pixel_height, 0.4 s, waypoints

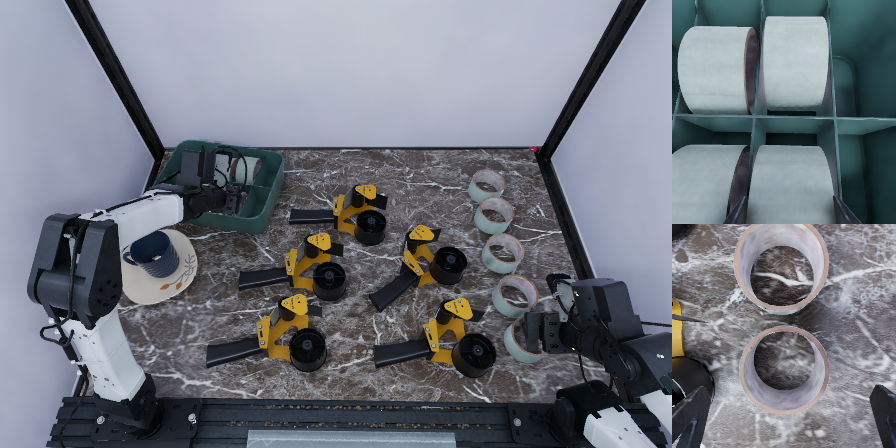R 392 744 276, -1 85 52, 100 0 2, 94. L -280 770 618, 11 76 64, 99 -1 -17, 48. Camera 860, -2 82 57, 100 2 0

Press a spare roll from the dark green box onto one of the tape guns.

R548324116500500500501 L224183143500500500484
